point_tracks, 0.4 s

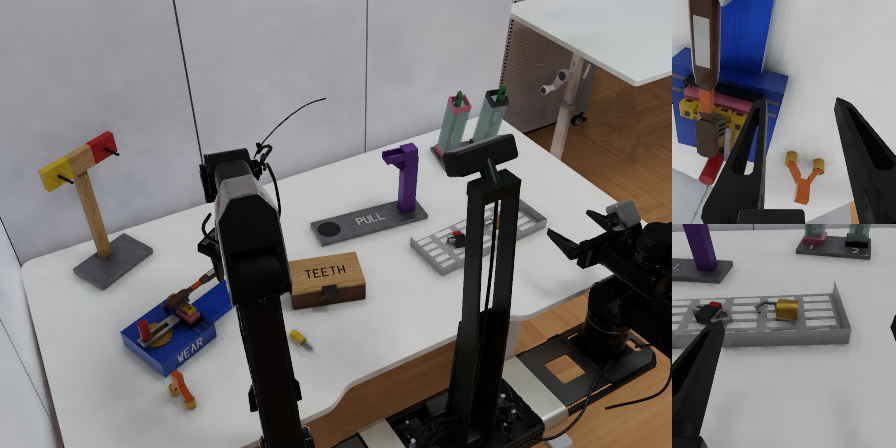R 437 1 1242, -51 -52 69, 86 -34 38, 97. L -175 96 1142, -13 70 71, 88 41 -24, 41. Camera 922, -1 -76 -65
0: (625.4, 261.2, 1.160)
1: (549.6, 235.6, 1.220)
2: (596.1, 214.0, 1.264)
10: (233.9, 232.0, 1.057)
11: (248.0, 288.6, 1.134)
12: (217.4, 273.1, 1.149)

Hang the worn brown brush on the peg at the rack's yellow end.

10: (221.4, 223.5, 1.065)
11: (234.2, 277.3, 1.148)
12: (207.3, 256.9, 1.167)
